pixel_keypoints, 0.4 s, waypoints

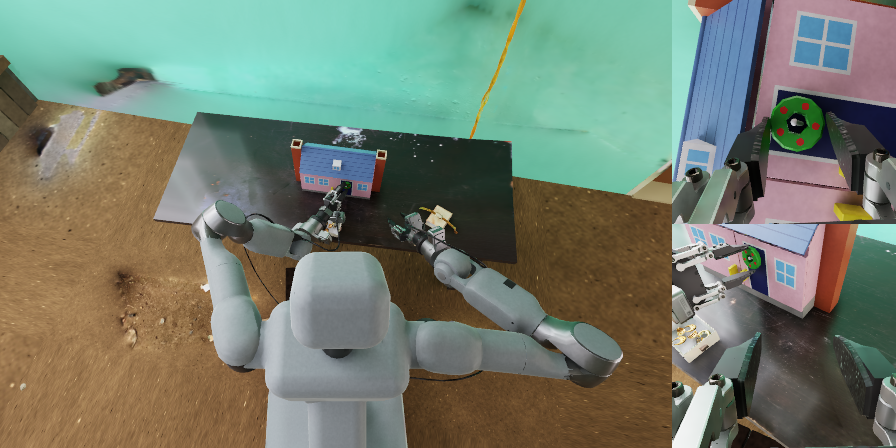R 202 -22 1239, -38 -46 80, 90 -39 21, 50. L 34 -141 1398, 54 -75 39, 20 56 81, 37. Camera 1274, 1 -47 -88

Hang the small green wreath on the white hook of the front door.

R578515500551495501567485500 L493479502510450499508439506
